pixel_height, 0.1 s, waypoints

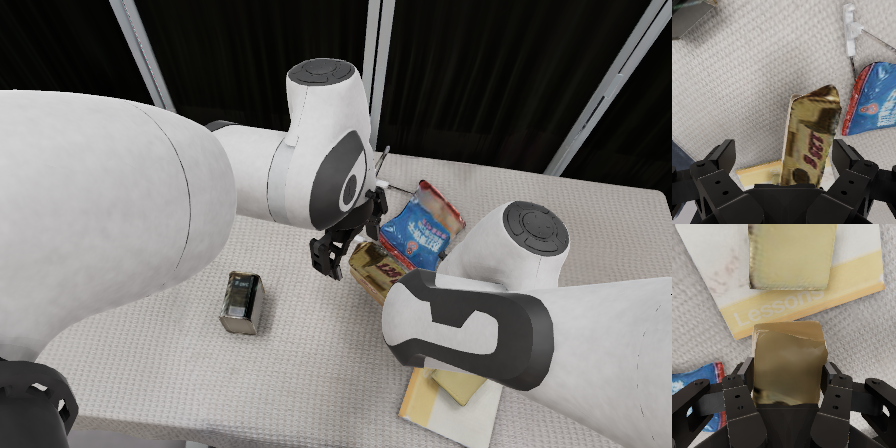R 150 723 281, -15 98 10, -67 -3 -74, 53. L 29 650 354, 13 98 -12, 65 0 76, 85. Camera 831, 0 85 53, 100 0 0

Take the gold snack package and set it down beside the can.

R422319116502501498487 L354255182500502500501
